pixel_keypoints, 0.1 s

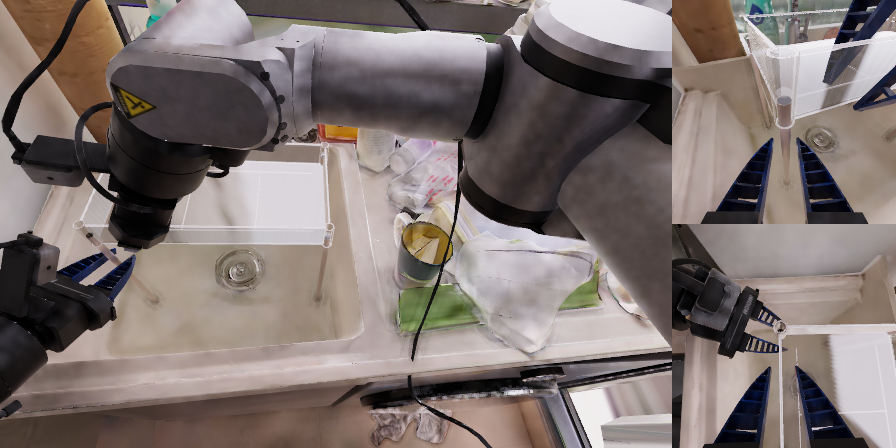R -269 15 440, -59 46 67, -6 -84 53, 30. L -334 56 502, 23 -50 83, 95 29 -9, 29. Camera 507, 12 -54 -83

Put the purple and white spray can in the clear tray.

R337407410309515426318469425 L179677420283586436250568437
